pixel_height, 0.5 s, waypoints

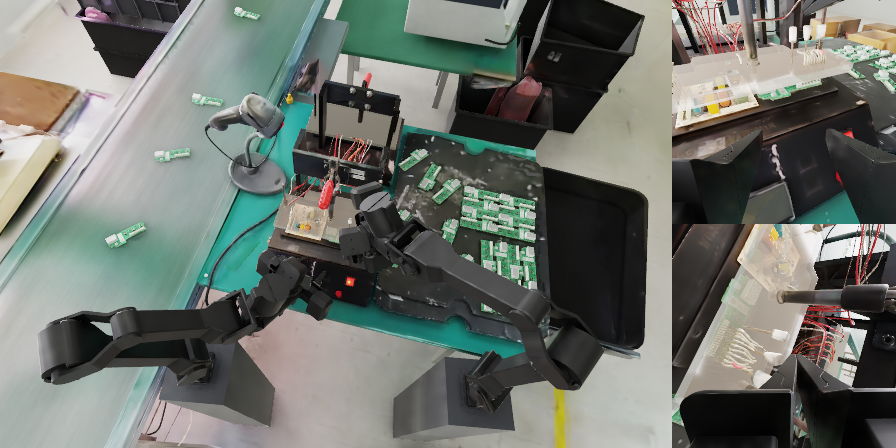R 69 765 451, -32 63 71, -21 -78 59, 0. L -34 835 362, 58 38 72, 78 0 -62, 51. Camera 942, 2 87 50, 100 -2 0

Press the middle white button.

R360222159501500500500 L313268107500500500499
